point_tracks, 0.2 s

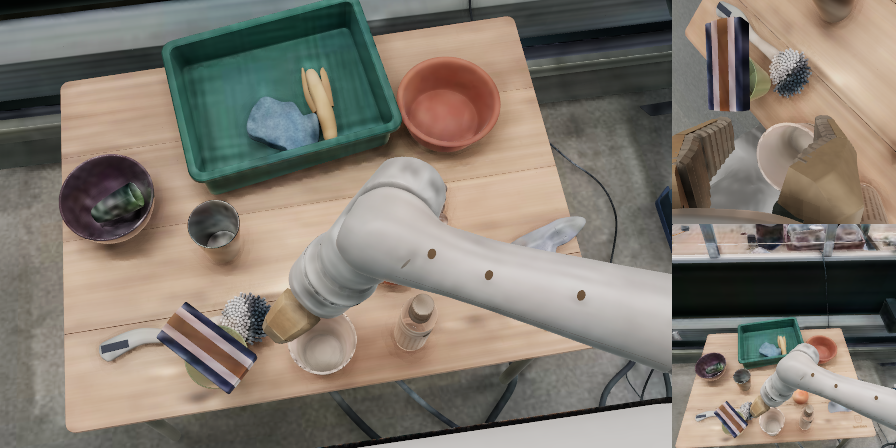R -47 101 949, -42 43 80, 55 -58 60, 99. Camera 1082, 0 -36 -93
0: (339.7, 266.4, 0.853)
1: (272.6, 332.4, 0.913)
2: (325.6, 273.6, 0.984)

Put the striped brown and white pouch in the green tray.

0: (284.3, 262.2, 0.867)
1: (231.7, 334.3, 0.929)
2: (287.5, 274.3, 0.999)
